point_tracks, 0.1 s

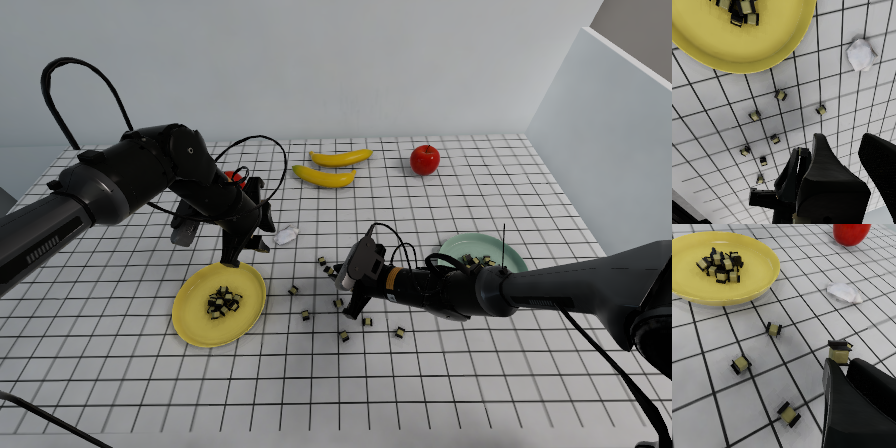R 1 99 584, -72 2 69, 43 -77 47, 12. L -123 25 517, 25 44 86, 17 -90 41, 30. Camera 583, -3 -63 -78
0: (388.8, 282.3, 0.501)
1: (332.9, 282.2, 0.577)
2: (340.1, 268.1, 0.592)
10: (224.8, 203.6, 0.414)
11: (268.3, 225.2, 0.528)
12: (260.6, 252.2, 0.507)

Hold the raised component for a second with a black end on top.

0: (358.4, 262.1, 0.549)
1: (296.9, 258.3, 0.582)
2: (300.2, 249.2, 0.592)
10: (224.6, 203.6, 0.414)
11: (268.1, 225.4, 0.528)
12: (260.5, 252.0, 0.507)
